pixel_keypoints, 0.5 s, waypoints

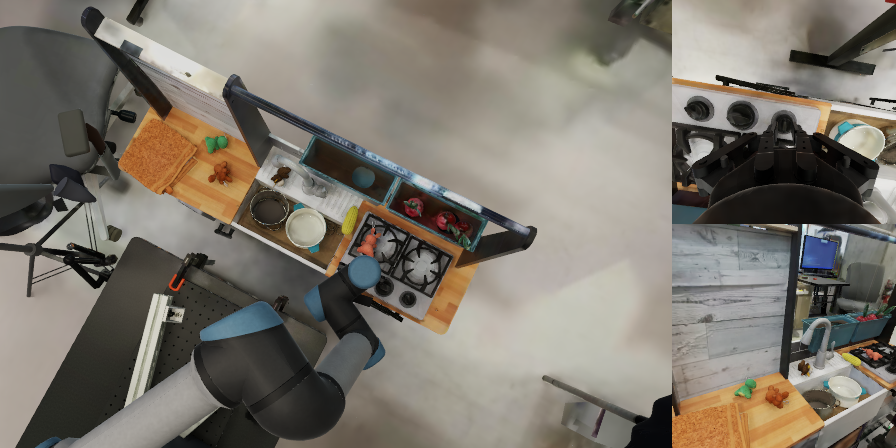R 69 144 1389, 1 12 99, -95 -31 4, 23. Camera 1615, 0 -12 -99

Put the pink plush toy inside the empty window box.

R527572483539581484511567485
